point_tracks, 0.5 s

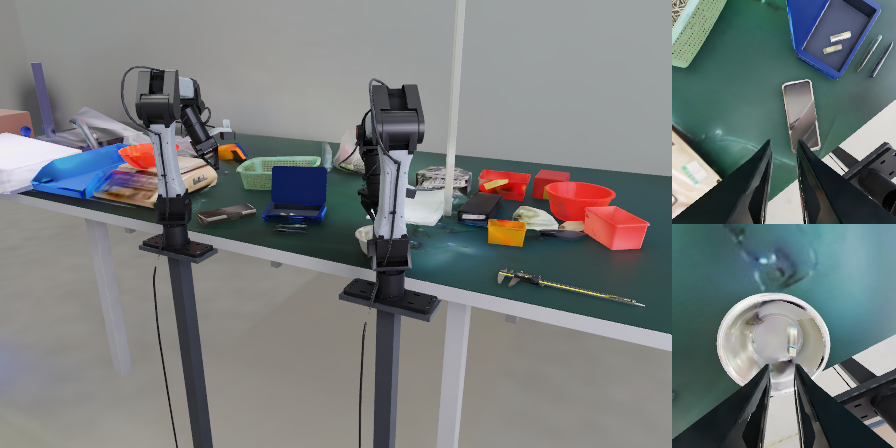R 117 -2 1330, 12 90 41, 51 30 -81, 27. L -378 -184 1603, 35 82 45, 38 31 -87, 28. Camera 559, -1 -93 -36
0: (377.1, 179.7, 1.281)
1: (376.2, 220.6, 1.349)
2: (386.6, 226.0, 1.311)
10: (196.4, 129.8, 1.549)
11: (215.9, 166.4, 1.582)
12: (213.2, 163.1, 1.624)

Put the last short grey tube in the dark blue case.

0: (381.0, 184.2, 1.275)
1: (381.3, 224.8, 1.345)
2: (391.6, 230.4, 1.305)
10: (196.4, 129.9, 1.549)
11: (215.9, 166.4, 1.582)
12: (213.2, 163.2, 1.624)
